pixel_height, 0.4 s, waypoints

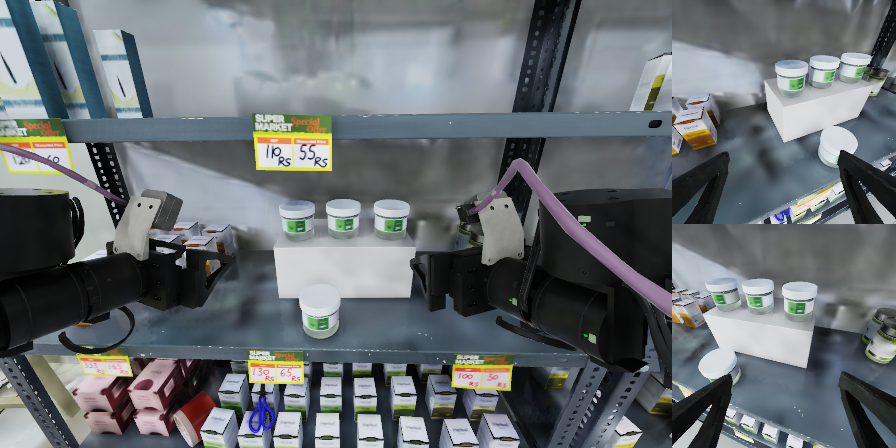R 154 186 329, -29 22 93, 95 0 30, 88. L -200 181 339, 38 21 90, 92 0 -39, 89. Camera 377, 0 37 93, 100 1 0

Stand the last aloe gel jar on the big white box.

done
